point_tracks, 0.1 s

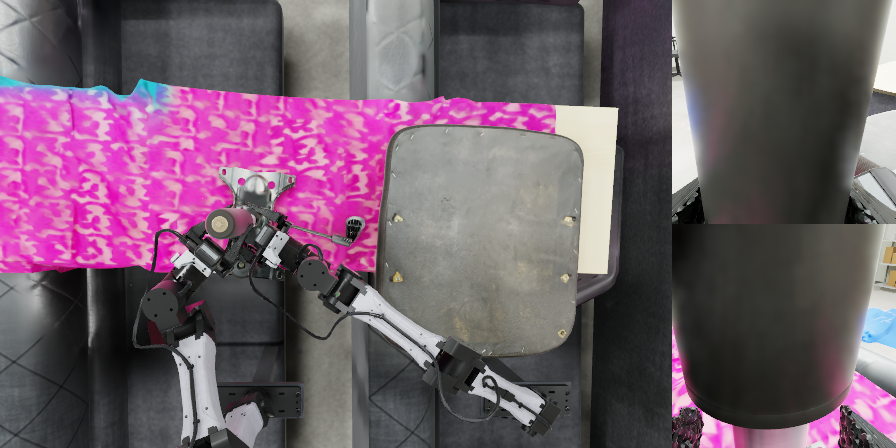R -185 -7 1040, -83 -55 -3, 56 -83 -1, 66. L -173 -8 940, 66 -75 -4, 75 66 5, 48. Camera 1211, 4 4 -100
0: (292.4, 254.7, 1.044)
1: (228.5, 239.1, 1.040)
2: (253.1, 202.1, 1.039)
10: (193.2, 270.3, 0.945)
11: (252.4, 232.2, 0.942)
12: (222.8, 206.5, 0.938)

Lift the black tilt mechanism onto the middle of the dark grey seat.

0: (292.5, 254.6, 1.046)
1: (229.0, 238.4, 1.044)
2: (253.8, 201.7, 1.043)
10: (192.9, 270.0, 0.945)
11: (242.2, 223.2, 0.941)
12: (230.9, 213.6, 0.939)
